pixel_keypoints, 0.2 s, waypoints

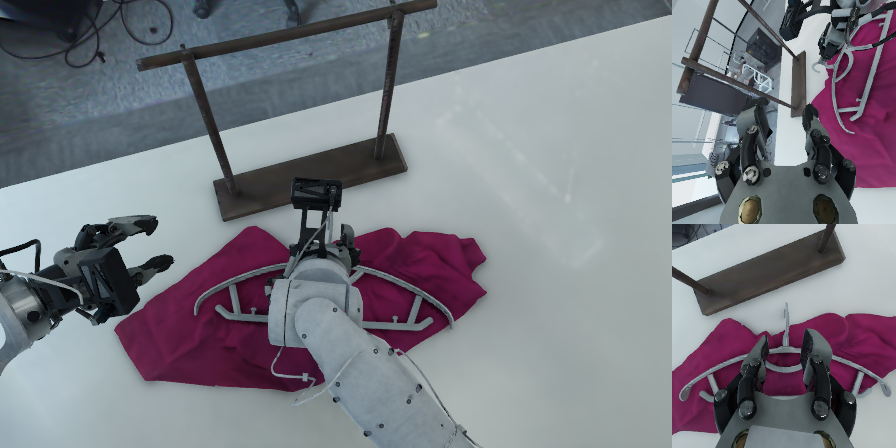R -13 22 876, 4 -35 93, 100 6 -2, 45. L -228 21 705, 71 -44 54, 28 89 36, 45. Camera 918, 0 -39 -92

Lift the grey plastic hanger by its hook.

R487570500470519500513523500 L228597501331561503310490501
